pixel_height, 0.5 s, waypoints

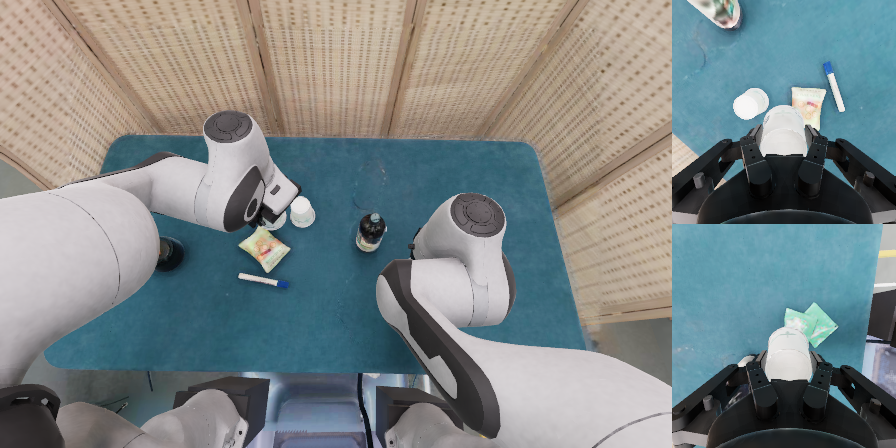R 186 703 170, 0 100 2, -7 2 -100, 60. L -153 706 314, 0 100 3, -60 2 -80, 60. Camera 869, 1 93 37, 100 -1 0

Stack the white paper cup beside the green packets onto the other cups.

R399256169498501500501 L301196140497499500501
